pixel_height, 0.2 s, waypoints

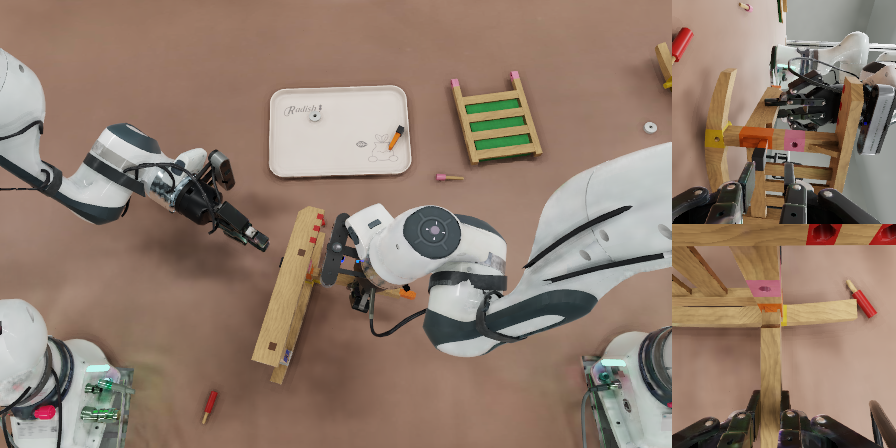R 16 954 241, -26 96 7, 23 0 97, 16. L -162 927 310, 84 7 -54, 8 -100 0, 24. Camera 1034, -2 94 35, 100 2 0

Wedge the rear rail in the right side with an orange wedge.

R357281080500500500484 L257243111500500501501
